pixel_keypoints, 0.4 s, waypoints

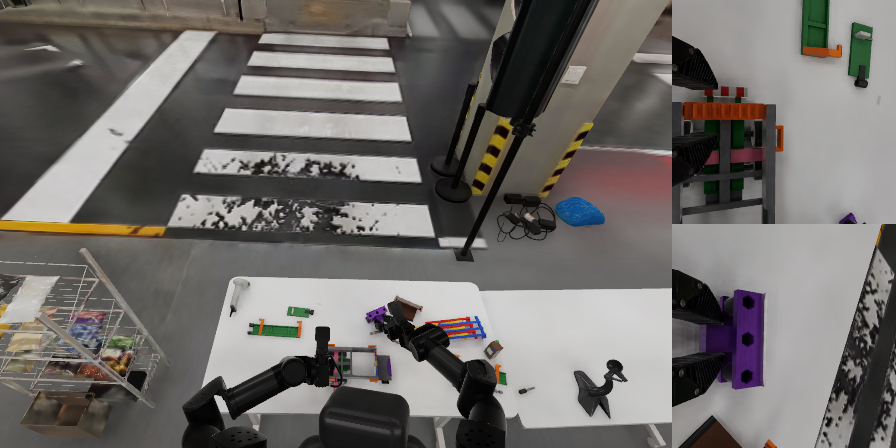R 197 422 1492, -33 1 94, 90 -29 32, 26. L -53 520 1274, -3 31 95, 100 3 2, 41. Camera 1398, 3 -69 -72

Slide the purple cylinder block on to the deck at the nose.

R560651474544641479548639474 L486712500495708500477708500
